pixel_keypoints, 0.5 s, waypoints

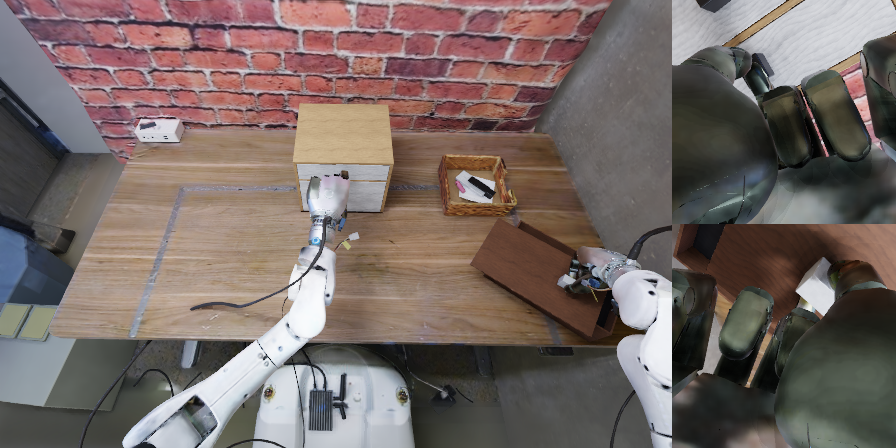R 534 135 747, -15 43 89, -62 67 -42, 18, tips 43 -146 238, 44 -173 238, 32 -140 150, 53 -143 143, 67 -149 120. L 17 -91 818, 21 -24 95, -15 -96 -21, 0, tips -1 160 229, -2 169 228, 4 149 142, 22 154 133, 41 162 118. Camera 833, 0 -52 -85

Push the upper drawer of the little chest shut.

R787563503740582498738591508 L496461491505444493507456493t500499501i500500500
